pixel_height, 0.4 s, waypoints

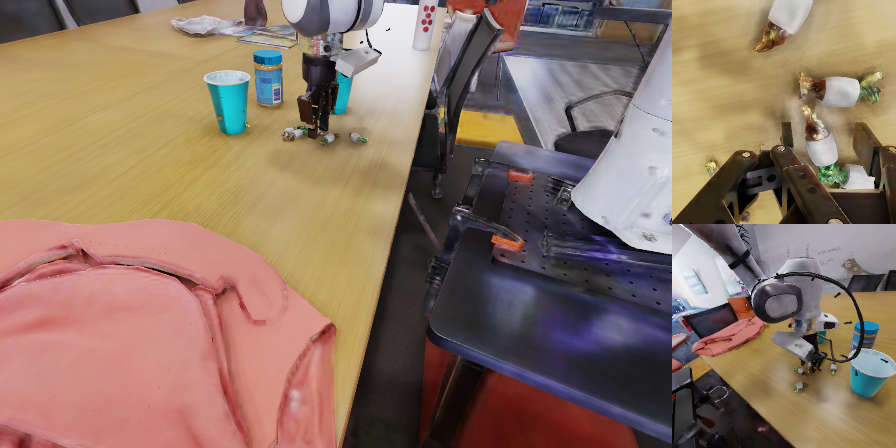R -21 361 832, 0 100 -1, -46 0 -89, 49. Camera 378, 3 60 80, 100 -5 0

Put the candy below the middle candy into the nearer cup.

R319130018501500500459
